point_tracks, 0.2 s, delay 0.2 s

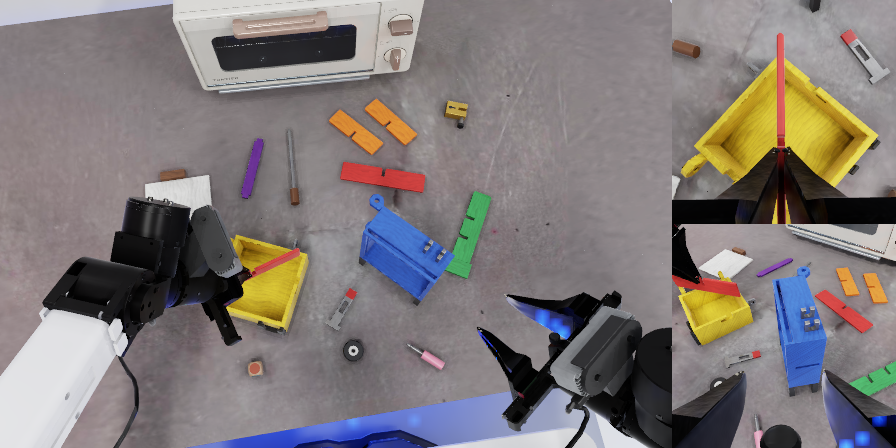R 179 103 546, -60 -38 71, 73 -63 28, 48. L -127 69 679, 43 4 90, 44 86 -24, 5. Camera 764, 0 -34 -94
0: (609.6, 385.8, 0.461)
1: (480.8, 340.7, 0.537)
2: (520.5, 298.2, 0.556)
10: (178.9, 281.4, 0.570)
11: (245.6, 283.5, 0.676)
12: (238.4, 267.4, 0.682)

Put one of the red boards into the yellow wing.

0: (597.2, 396.0, 0.490)
1: (485.0, 332.2, 0.568)
2: (530.7, 299.4, 0.580)
10: (185.3, 281.1, 0.594)
11: (249.9, 284.9, 0.698)
12: (243.7, 272.6, 0.704)
